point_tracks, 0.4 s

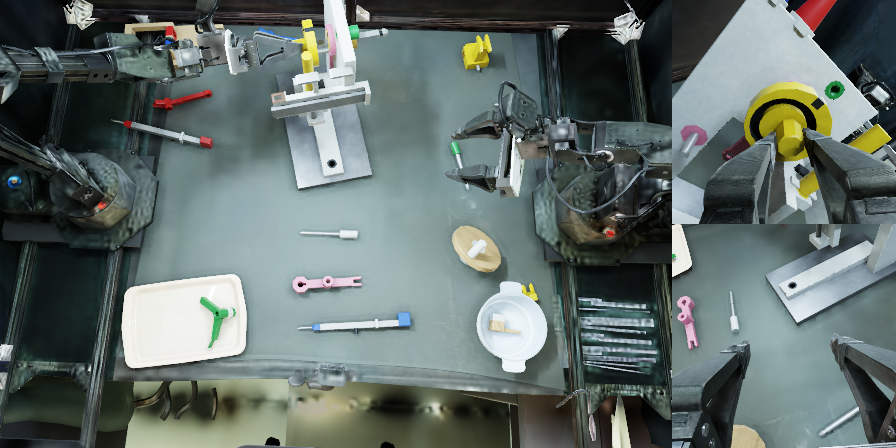R 193 -114 840, -85 0 52, 22 -90 37, 64. L -65 -292 844, 98 -19 3, 12 46 -88, 20. Camera 972, -1 -27 -96
0: (531.6, 148.5, 0.778)
1: (450.7, 176.6, 0.825)
2: (457.7, 132.8, 0.855)
10: (223.8, 59.2, 0.840)
11: (296.8, 48.1, 0.826)
12: (295.5, 44.4, 0.861)

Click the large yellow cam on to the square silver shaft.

10: (224.9, 60.6, 0.842)
11: (297.5, 49.2, 0.837)
12: (296.9, 47.3, 0.855)
